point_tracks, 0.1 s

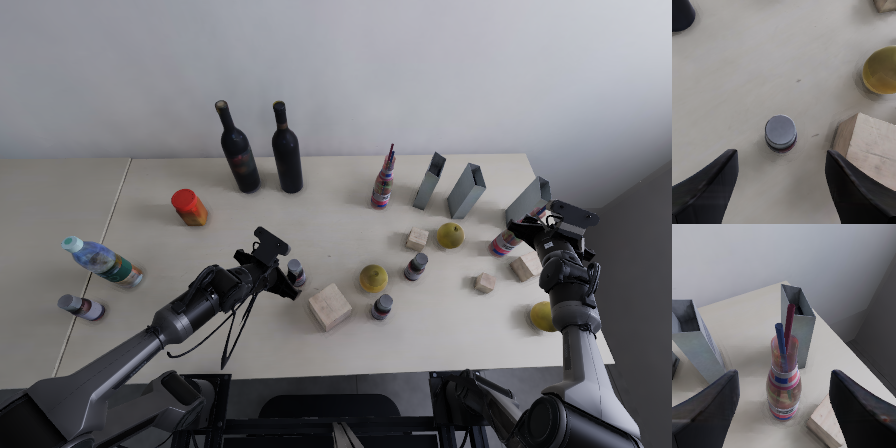R 465 4 708, 36 -40 84, 90 40 -20, 64. L -123 102 724, 30 -1 95, 82 51 -25, 65. Camera 861, 2 -48 -88
0: (554.9, 250.9, 0.608)
1: (524.2, 218.2, 0.717)
2: (562.8, 233.1, 0.700)
10: (253.8, 277.6, 0.609)
11: (297.0, 278.7, 0.713)
12: (268.2, 258.6, 0.735)

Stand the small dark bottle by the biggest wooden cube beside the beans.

0: (555.0, 250.9, 0.608)
1: (524.2, 218.1, 0.717)
2: (562.9, 233.2, 0.700)
10: (260.9, 276.3, 0.641)
11: (301.4, 277.6, 0.745)
12: (273.5, 258.2, 0.766)
